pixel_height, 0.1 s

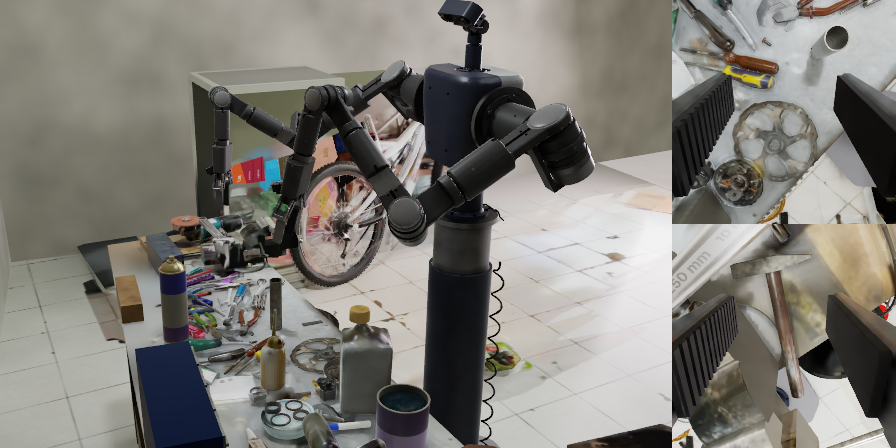R -357 733 2189, -3 100 -5, 19 6 98, 48. L -122 611 1604, -24 97 7, 38 3 92, 55. Camera 901, 0 34 94, 100 0 0

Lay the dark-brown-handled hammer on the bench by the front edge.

R226230087491484503499 L284234290500500500502
